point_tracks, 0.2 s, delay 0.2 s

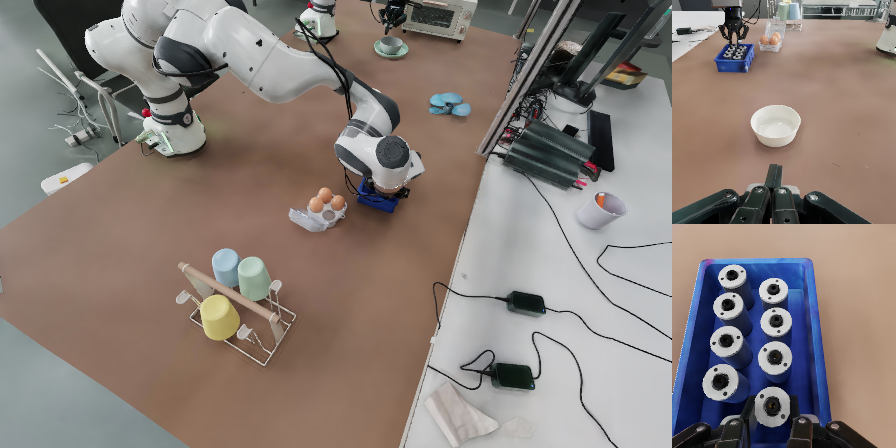R 158 -97 962, 13 13 98, 93 34 -17, 30. L 219 -832 1298, -35 94 -7, -93 -33 17, 0. Camera 769, 6 -58 -82
0: (386.8, 183.9, 0.844)
1: (378.0, 191.1, 0.966)
2: (393.1, 196.1, 0.958)
10: (396.1, 6.2, 1.306)
11: (384.6, 30.4, 1.300)
12: (389.1, 31.4, 1.297)

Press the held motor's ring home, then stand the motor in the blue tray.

0: (386.9, 184.3, 0.844)
1: (376.4, 190.8, 0.968)
2: (395.3, 197.1, 0.957)
10: (396.1, 6.2, 1.306)
11: (384.6, 30.4, 1.300)
12: (389.1, 31.5, 1.297)
